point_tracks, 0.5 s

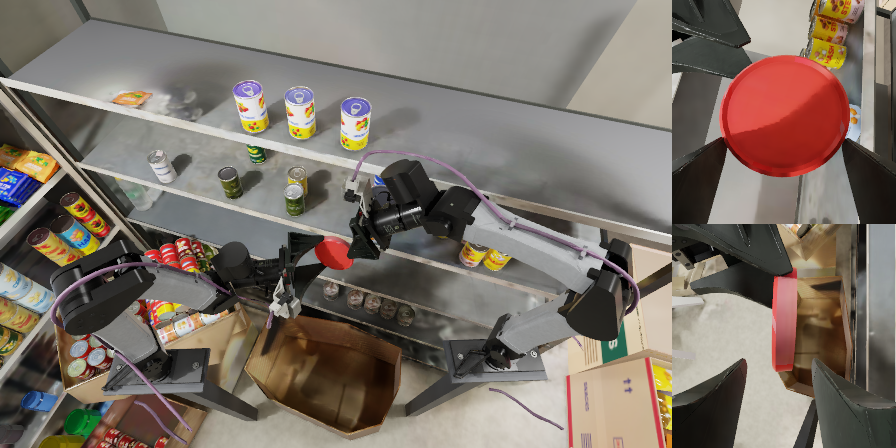R 38 46 762, -79 26 55, 28 -65 70, 48. L -35 70 803, 99 -11 5, 5 75 66, 86. Camera 1199, 0 -55 -83
0: (403.0, 231.6, 0.695)
1: (349.5, 256.3, 0.738)
2: (357.2, 234.5, 0.786)
10: (268.2, 260.4, 0.797)
11: (322.3, 269.7, 0.838)
12: (318.7, 237.7, 0.768)

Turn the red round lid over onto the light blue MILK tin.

0: (396.6, 233.7, 0.705)
1: (344.4, 256.3, 0.751)
2: (352.6, 236.5, 0.796)
10: (268.1, 260.0, 0.793)
11: (322.6, 268.2, 0.832)
12: (318.8, 238.1, 0.765)
